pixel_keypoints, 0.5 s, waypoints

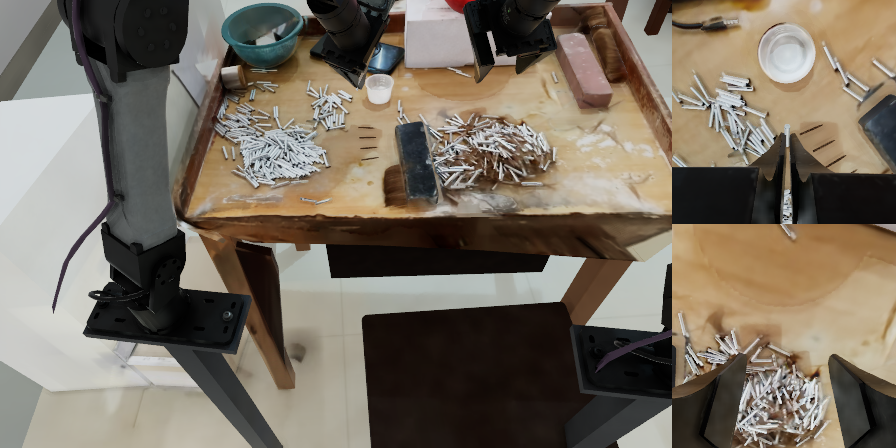R 268 -256 779, -7 11 99, 97 -22 9, 67. L 39 -243 792, 36 13 93, 80 47 -37, 3. Camera 559, -8 -61 -79

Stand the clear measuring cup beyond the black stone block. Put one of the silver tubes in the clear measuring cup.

R785171511718242517776237499 L520202558546260550538255547
